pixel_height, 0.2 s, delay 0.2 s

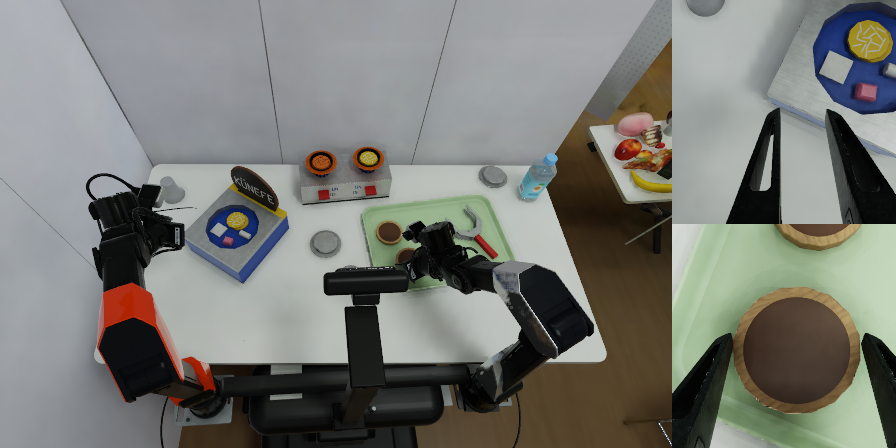R 206 906 464, -31 78 53, 86 0 51, 74. L -351 760 466, 8 71 70, 99 -1 -11, 26. Camera 955, 1 85 53, 100 -1 0

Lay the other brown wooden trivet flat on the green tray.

R402266035500493500481 L173228196500500500501
